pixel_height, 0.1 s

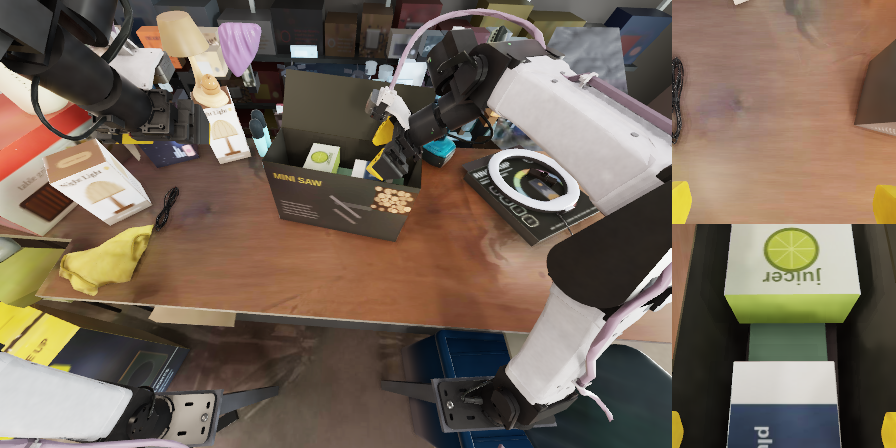R 88 322 385, -69 71 16, 22 0 98, 82. L -267 252 335, -3 86 50, 100 2 3, 80. Camera 562, 2 84 55, 100 -2 0

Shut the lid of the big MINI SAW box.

R375153241500499501501 L173137311500500500501
